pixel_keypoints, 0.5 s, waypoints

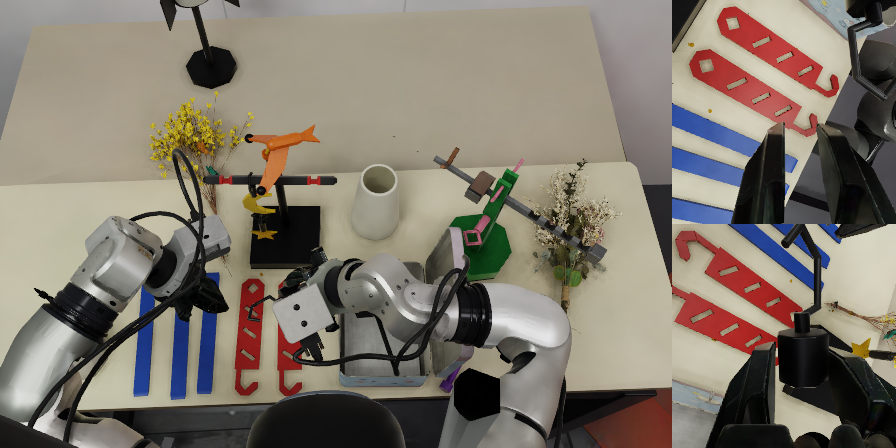R -57 91 758, -61 18 78, -41 -91 -11, 26. L -151 100 759, 52 45 72, 47 56 -69, 16. Camera 864, -1 -46 -89

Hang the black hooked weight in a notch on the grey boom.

R588581473495582426496557434 L339552505381614540379569529
